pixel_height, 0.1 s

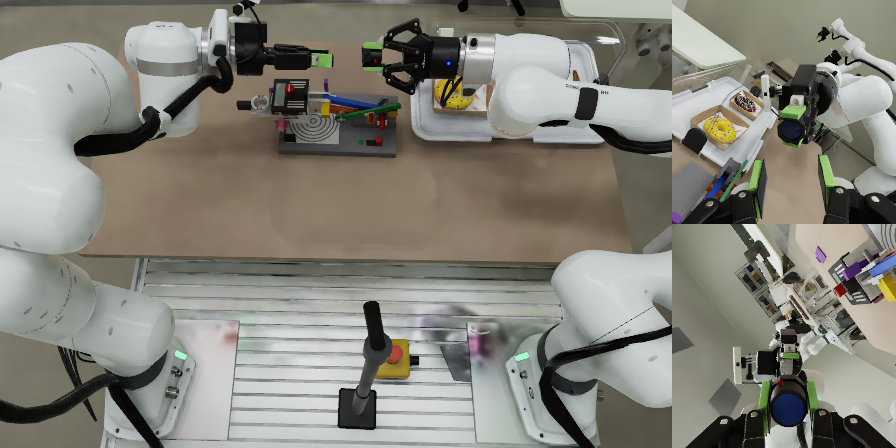R 61 774 700, -98 13 16, 1 80 -60, 34. L -23 771 692, 99 12 5, 11 -63 -77, 51. Camera 1051, 0 91 42, 100 0 0

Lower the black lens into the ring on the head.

R370056277496500503466 L329057281499499498501
